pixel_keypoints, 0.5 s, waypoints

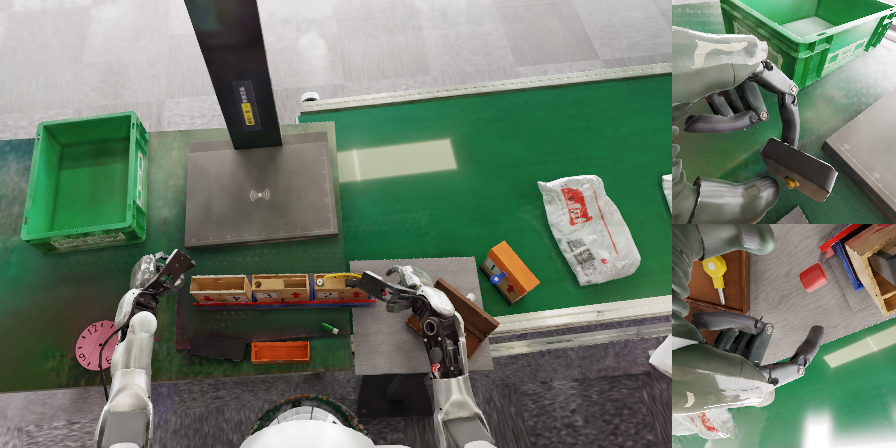R 136 175 1240, -41 49 77, 0 -85 53, 69, tips 23 101 125, 22 182 122, 2 108 56, -15 114 66, -36 110 60. L -415 113 1262, 51 -2 86, 47 84 -26, 13, tips 21 -116 120, 23 -139 121, 2 -109 60, -15 -115 69, -37 -114 64. Camera 1300, -1 -43 -90

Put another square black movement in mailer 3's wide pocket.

R578573500554628498552576502t500501500 L357542429400538427398526423t500501501m500500500
